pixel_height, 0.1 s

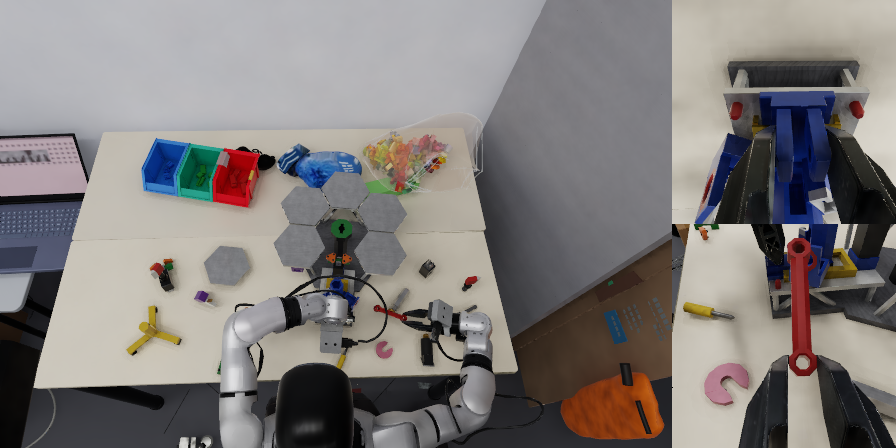R 185 1016 285, -92 34 20, 22 0 98, 15. L 10 1034 302, 2 97 23, -100 0 9, 24. Camera 1102, 1 88 47, 100 -1 0

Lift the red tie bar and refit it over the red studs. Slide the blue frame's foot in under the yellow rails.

R407318086500500500485 L334310068500500500476
